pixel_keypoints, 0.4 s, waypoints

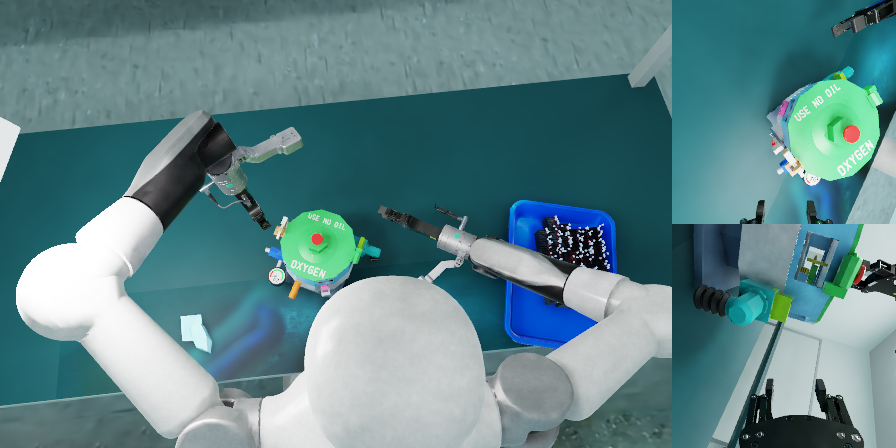R 121 -24 1192, -88 -37 29, -25 -16 -96, 49. L -168 -19 1112, 23 45 86, 52 69 -50, 49. Camera 1260, -1 -36 -93

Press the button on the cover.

R598514500553489503549481497 L387447540419505531405473536
